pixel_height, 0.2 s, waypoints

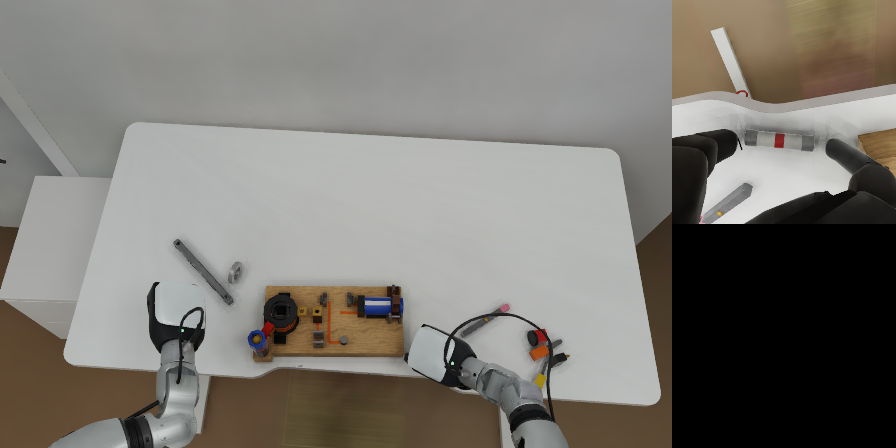R 194 1168 284, 13 97 22, -95 6 30, 69, tips -9 67 197, -15 156 200, -17 98 120, -37 101 116, -58 103 121. L -282 1025 336, -36 87 33, 17 -29 94, 50, tips -6 71 202, -4 136 206, 5 92 124, 26 97 121, 46 101 126. Camera 1193, 0 89 45, 100 0 0

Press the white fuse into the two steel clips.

R436365018500499499497t500500500i500500500 L181316168500500500503t500501500i500500500
